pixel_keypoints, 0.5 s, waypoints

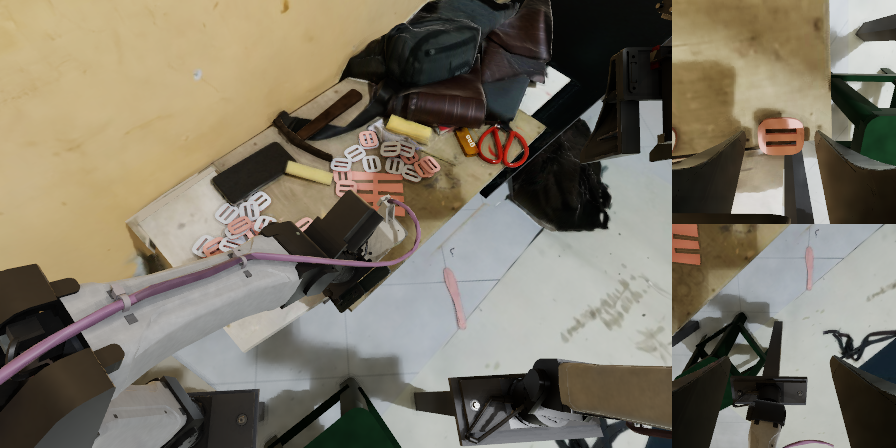R 343 -88 410, -7 -2 100, 100 -4 7, 87. L 10 98 613, 35 16 92, 59 73 -35, 61. Camera 619, 3 -45 -89

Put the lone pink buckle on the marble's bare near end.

R888348500 L476589532514623528486568529
